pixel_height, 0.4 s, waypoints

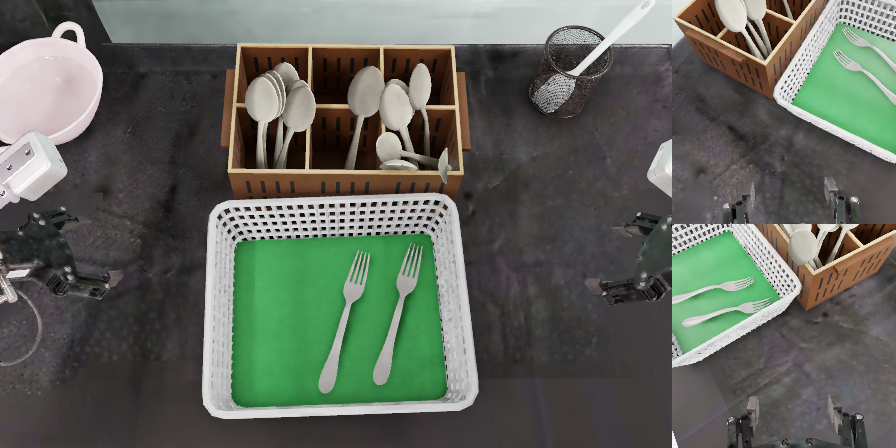R 290 711 283, -56 76 32, 49 0 87, 66. L -264 710 292, 53 76 37, 56 1 -83, 69. Camera 873, -1 91 41, 100 1 0

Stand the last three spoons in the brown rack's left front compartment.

R614258162500500500501 L080258162499505500501
